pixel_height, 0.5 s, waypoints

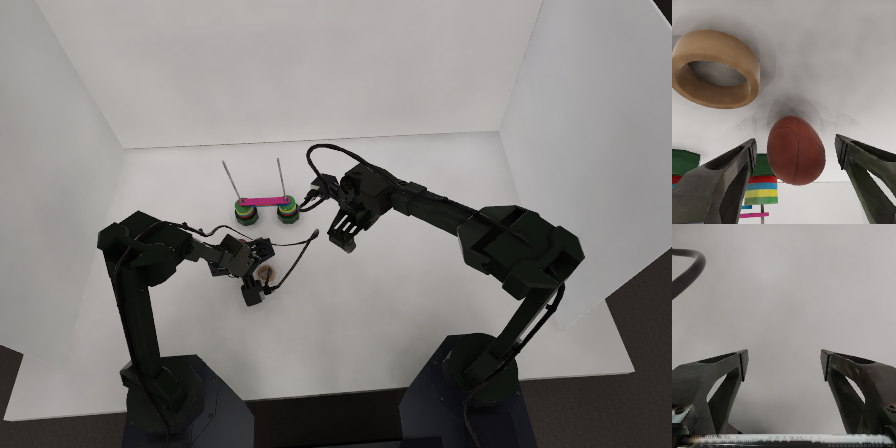R 36 796 443, 0 100 0, 60 0 80, 66. L -250 934 478, -22 82 53, -93 -1 -38, 67. Camera 960, -1 86 52, 100 1 0

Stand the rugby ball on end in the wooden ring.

R356238163500500500501 L242253026501499500466
